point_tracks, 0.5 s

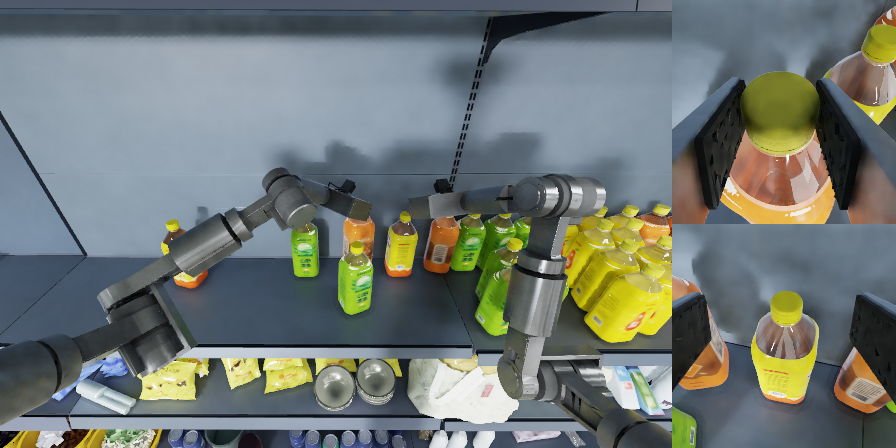R 217 -45 721, -21 -2 98, 97 -13 20, 65. L 66 -47 797, 55 9 83, 76 37 -54, 31. Base. Head 0 34. Camera 653, 0 -83 -55
0: (452.3, 203.7, 0.604)
1: (407.5, 208.0, 0.713)
2: (438.8, 204.1, 0.730)
10: (336.2, 199.7, 0.698)
11: (367.8, 209.9, 0.783)
12: (352.9, 203.7, 0.811)
base: (0.000, 0.000, 0.000)
head: (0.000, 0.592)

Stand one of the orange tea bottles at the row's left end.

0: (444.5, 220.2, 0.576)
1: (390.1, 228.4, 0.663)
2: (417.0, 217.5, 0.701)
10: (302.8, 208.7, 0.665)
11: (336.4, 216.9, 0.756)
12: (330.9, 214.1, 0.768)
head: (0.000, 0.590)
